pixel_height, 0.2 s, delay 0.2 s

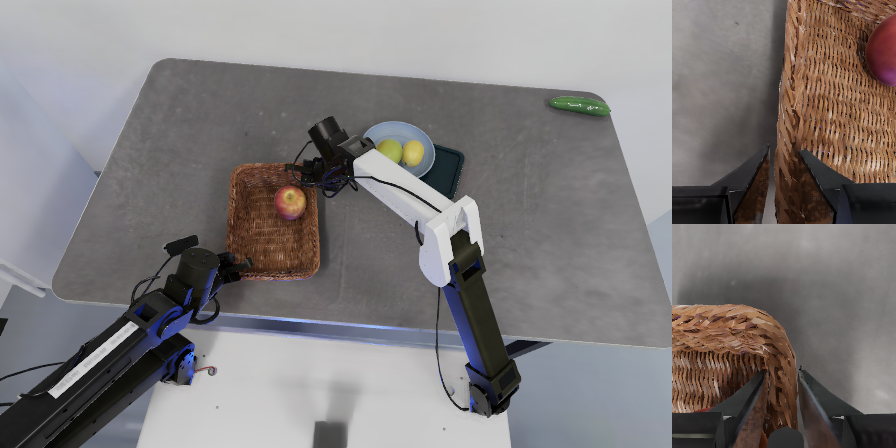R -43 774 527, -39 86 33, 92 40 6, 18. L -208 773 328, 17 68 72, 92 -36 13, 15. Camera 848, 2 88 47, 100 -2 0

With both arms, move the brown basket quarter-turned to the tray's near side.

R312181074501501498482 L233258081502507499485
